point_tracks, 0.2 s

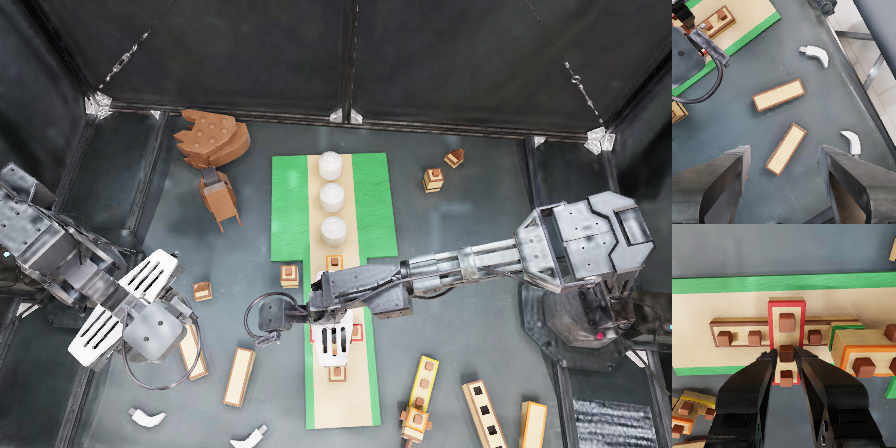R 0 190 801, -1 44 90, -3 -90 44, 13. L -224 153 615, 28 58 76, -55 75 -37, 47. Camera 867, 1 -44 -90
0: (337.1, 312.9, 0.694)
1: (336.5, 340.5, 0.794)
2: (336.0, 321.7, 0.809)
10: (113.5, 295.8, 0.523)
11: (153.9, 357.5, 0.602)
12: (188.0, 315.9, 0.627)

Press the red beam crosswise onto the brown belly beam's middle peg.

0: (337.2, 314.4, 0.699)
1: (336.4, 337.9, 0.802)
2: (336.1, 326.6, 0.811)
10: (113.4, 295.7, 0.523)
11: (153.8, 357.5, 0.602)
12: (187.9, 315.8, 0.627)
